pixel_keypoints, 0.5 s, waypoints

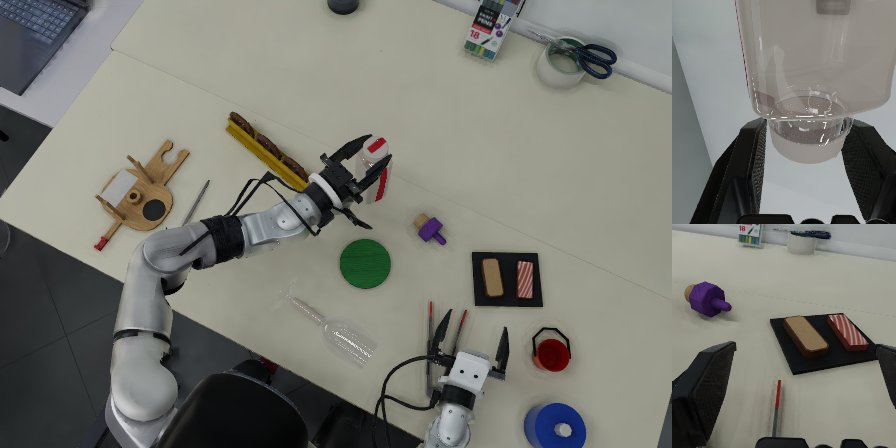R 220 160 867, 35 -84 42, 94 29 -20, 82. L 59 -114 832, 74 -65 15, -67 -70 24, 38. Camera 940, 0 -32 -95

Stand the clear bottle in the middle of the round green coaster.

R619761500 L480465498535382492544394503
